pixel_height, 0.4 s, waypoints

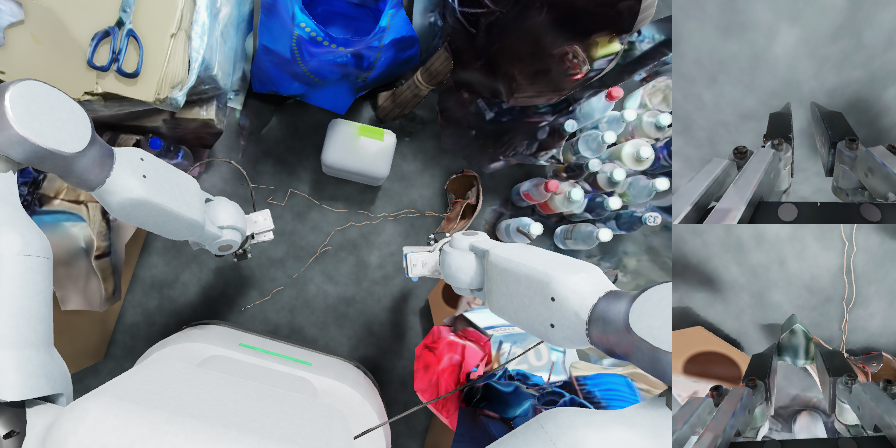R 213 1035 1, 0 100 7, -9 -7 99, 27. L -220 1130 15, -5 99 -11, 30 -9 -95, 15. Camera 1203, 0 100 6, 100 0 0

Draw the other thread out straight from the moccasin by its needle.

R430252168500500500473 L241295070491466504501
